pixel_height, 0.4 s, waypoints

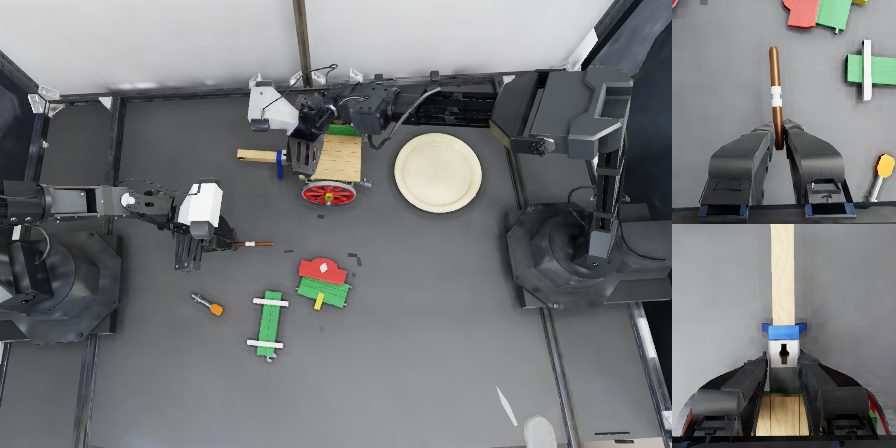R -93 742 379, -45 89 2, 5 0 100, 22. L -191 740 203, 60 80 -6, -3 -6 -100, 7. Camera 810, -1 95 31, 100 1 0

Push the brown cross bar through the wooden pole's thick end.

R291156068500500500478 L231235071493462496493
